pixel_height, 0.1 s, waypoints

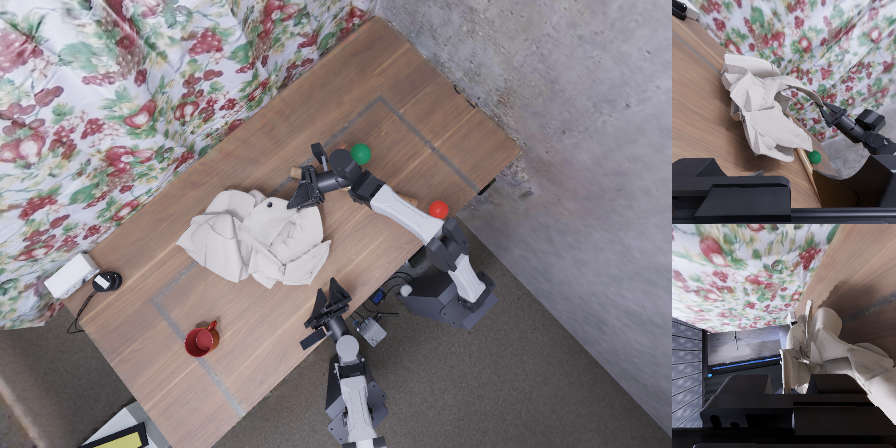R -121 999 228, -96 20 -21, 20 98 -1, 10. L -24 1099 13, -51 12 85, 50 -77 40, 73. Camera 1230, 0 98 18, 100 0 0

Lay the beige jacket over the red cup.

R292209230500497500490 L328289102496495491501
